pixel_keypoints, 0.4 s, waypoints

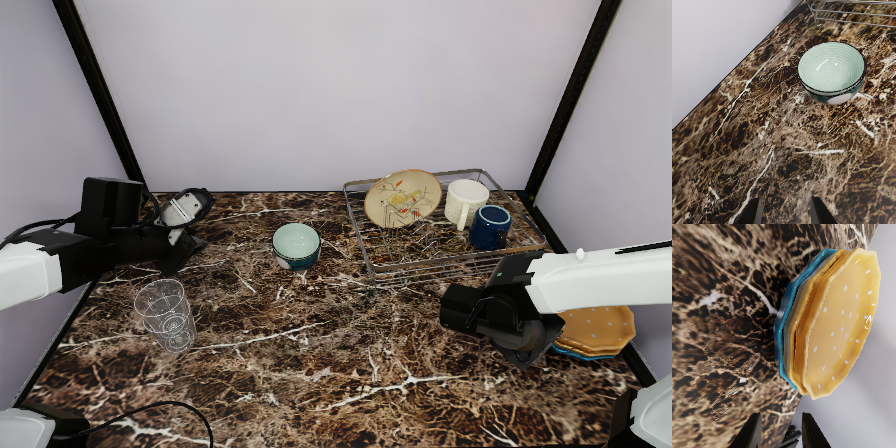R 351 195 657, 59 28 75, 57 -80 -15, 26. L -259 29 696, 36 -3 93, 70 67 -25, 31. Camera 667, 0 -76 -65

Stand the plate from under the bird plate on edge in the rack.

R684656508689676511708643508 L308531500371540499352508501
